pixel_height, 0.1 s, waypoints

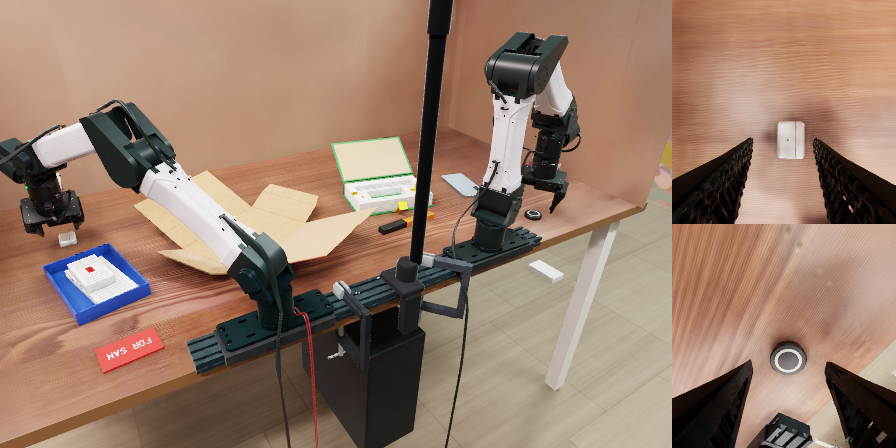R 503 530 1032, 6 99 9, 87 0 -49, 69. L -628 521 901, -28 86 43, 86 3 51, 61. Camera 565, 0 49 87, 100 0 0

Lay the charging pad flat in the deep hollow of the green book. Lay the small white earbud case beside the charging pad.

R534209024499499501501 L064235026498500497501
